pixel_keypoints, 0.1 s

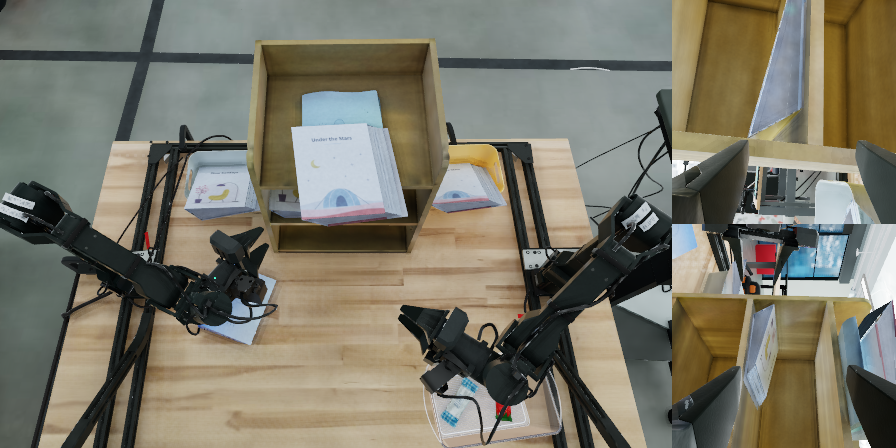R 121 156 784, -82 -49 30, -6 -44 -90, 55. L -151 32 915, 58 -68 44, 6 58 81, 55. Camera 1029, -1 -41 -91

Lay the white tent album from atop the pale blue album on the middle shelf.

R633695500568644503572625497 L380588506425538510416504507
